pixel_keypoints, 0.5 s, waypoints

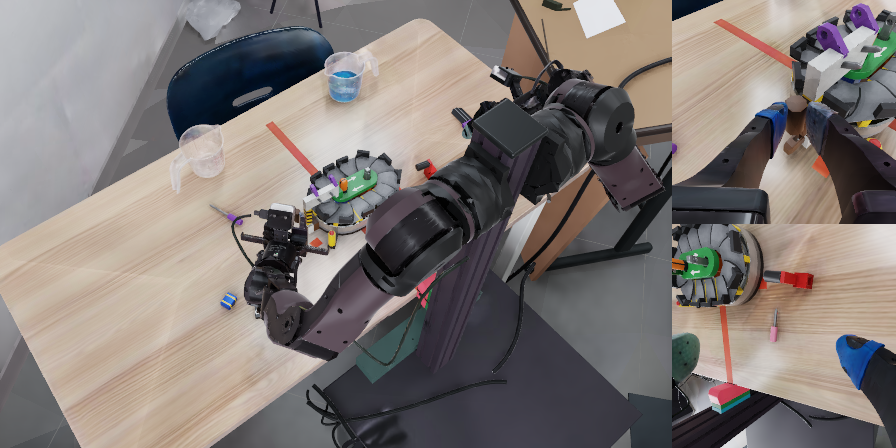R 283 -176 1232, -66 34 67, 69 -8 72, 92. L -77 -17 1207, 22 -64 74, 97 17 -14, 13. Camera 1105, 0 -53 -85

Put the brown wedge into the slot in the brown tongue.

R694326500625367498657369502 L442549501464487502454484500
